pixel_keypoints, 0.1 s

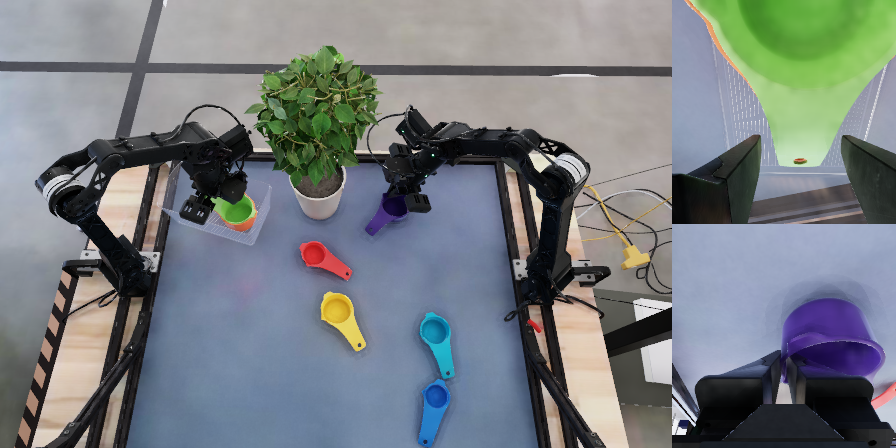R 139 -76 1140, -49 47 73, 21 88 -42, 4. L -304 -60 1096, -19 37 91, -29 86 -41, 43. Camera 1035, 1 -43 -90

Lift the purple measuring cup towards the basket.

R587411481555447482556455484 L368419478366474479379438482
